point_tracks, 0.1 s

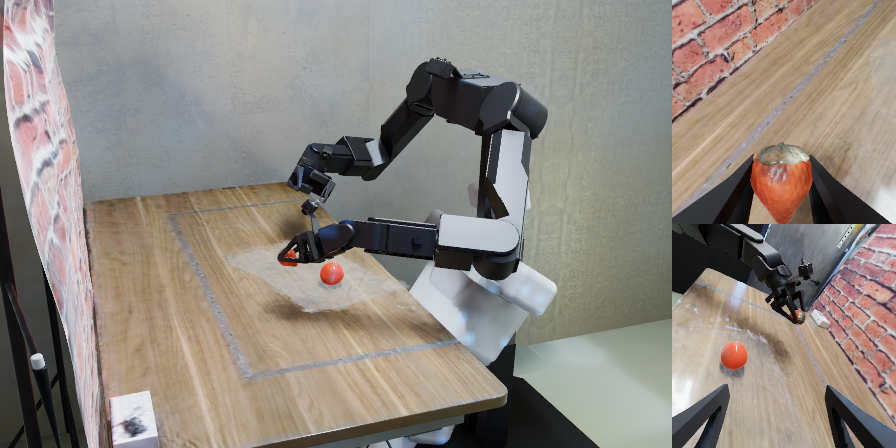R -65 -81 1989, 4 47 -88, -88 -40 -26, 74. L -111 75 1708, -86 32 39, 42 4 91, 38. Camera 792, 0 -94 -34
0: (310.9, 174.9, 2.094)
1: (327.0, 200.7, 2.001)
2: (295.8, 186.2, 1.977)
10: (332.5, 240.4, 1.661)
11: (293.4, 256.7, 1.735)
12: (281.2, 256.8, 1.682)

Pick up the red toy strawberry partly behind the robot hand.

0: (309.2, 176.8, 2.094)
1: (326.4, 199.6, 1.995)
2: (291.8, 191.5, 1.981)
10: (341.8, 233.9, 1.689)
11: (300.1, 244.6, 1.754)
12: (295.4, 243.1, 1.738)
